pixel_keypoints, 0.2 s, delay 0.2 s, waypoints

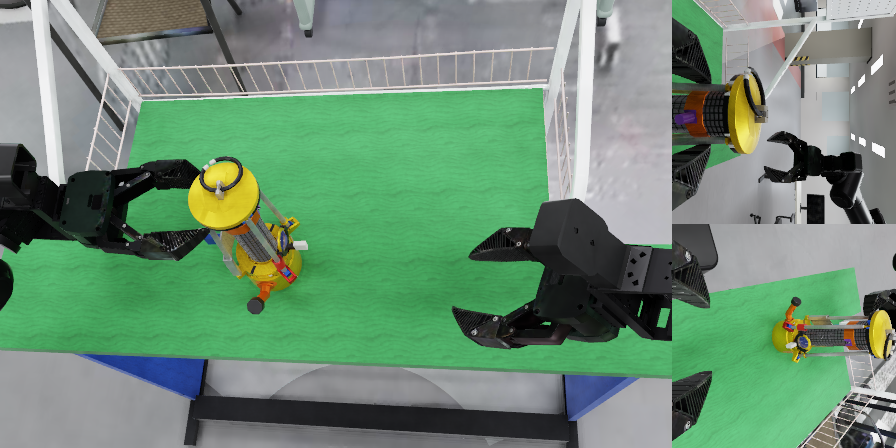R 138 65 698, -59 3 80, 38 -87 31, 60. L -143 -18 759, 100 -1 -9, -2 92 -39, 57. Camera 874, -16 -39 -91

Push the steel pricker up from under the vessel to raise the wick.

R725601501616637501637544499 L280473502375498510380456489
